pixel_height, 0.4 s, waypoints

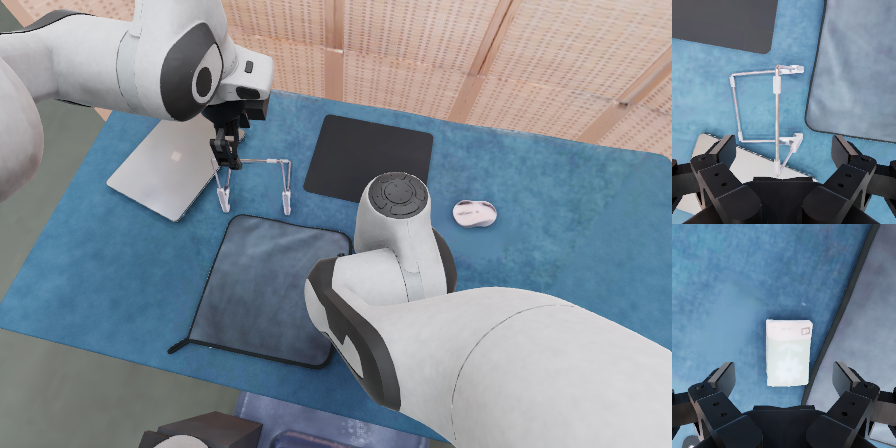R 72 704 196, 0 100 0, -99 0 -13, 85. L -177 566 397, 0 100 -1, -7 0 -100, 85. Camera 786, 0 92 39, 100 0 0

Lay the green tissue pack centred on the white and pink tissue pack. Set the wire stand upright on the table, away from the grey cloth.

R370273059500501500501 L243151191500504500460
